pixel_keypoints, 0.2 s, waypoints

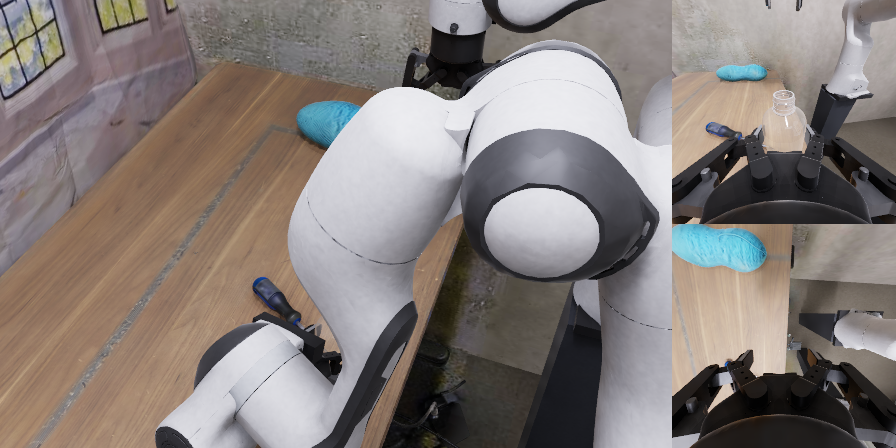R 175 -169 1086, 2 73 68, 95 20 -24, 85. L -2 167 998, 49 -22 85, 85 33 -41, 58. Camera 926, 0 -74 -68

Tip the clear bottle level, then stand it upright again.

L448734515503689524481673506
